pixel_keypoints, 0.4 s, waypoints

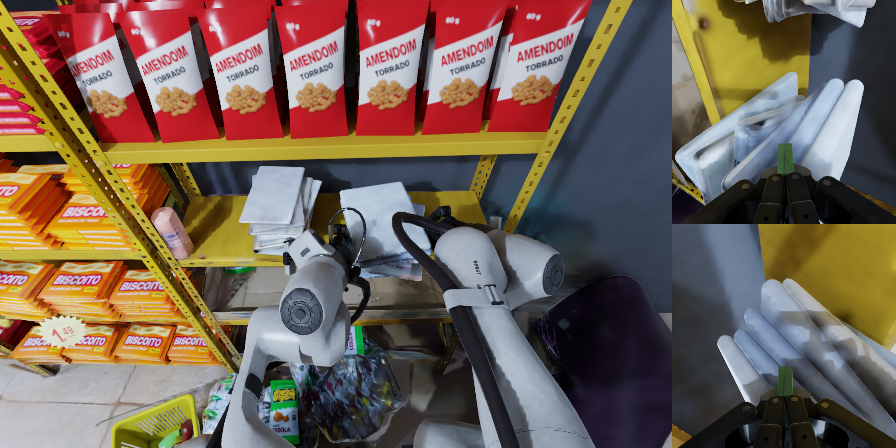R 221 2 842, -39 -24 89, 2 96 26, 0. L 28 42 815, 23 -26 94, -2 -96 -26, 0. Camera 752, -3 -66 -75

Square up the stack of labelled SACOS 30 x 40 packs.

R609530479583500487581517489 L499538523511507518512522520
